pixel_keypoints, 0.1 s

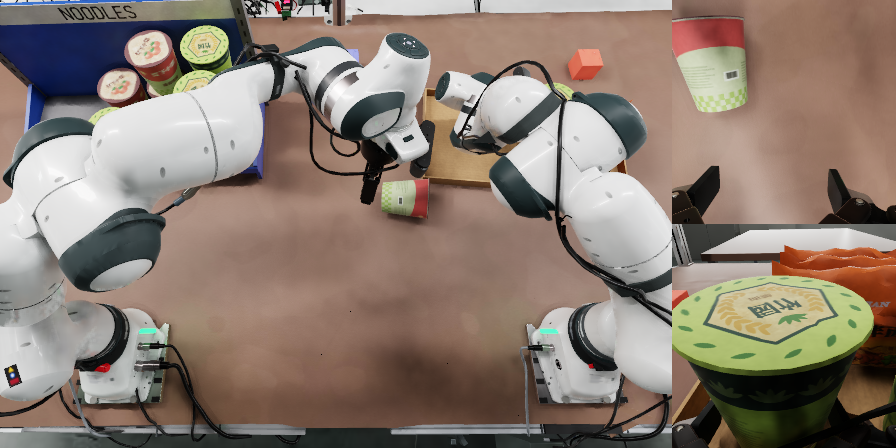R 571 -294 1171, 90 12 42, 4 94 -35, 90. L 73 -81 918, -9 53 84, -24 81 -54, 90. Camera 1034, -1 -35 -94

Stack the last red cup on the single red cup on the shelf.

R671329499698321500706370499 L553424473533488510541413475
